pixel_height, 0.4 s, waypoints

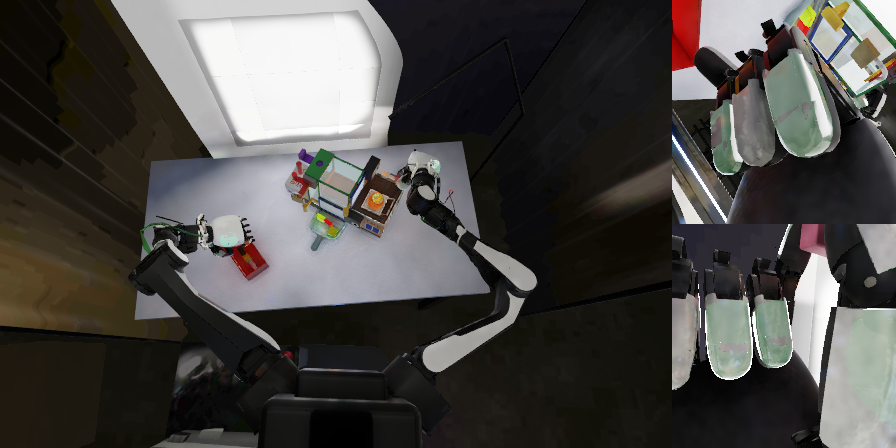R 217 992 527, -67 64 37, -48 0 -88, 12, tips 45 96 71, 49 57 75, 24 79 11, 36 79 -5, 51 78 -21. L -314 1079 325, 19 93 -32, 88 -2 47, 24, tips 20 -101 68, 22 -49 70, 16 -78 7, 32 -76 -5, 50 -74 -17. Camera 1191, 0 94 35, 100 -1 0

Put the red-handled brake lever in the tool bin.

R402179198500500500488t500500500i500500500 L238244124498495497508t500500500i500499500m500500500r500500500l500500500
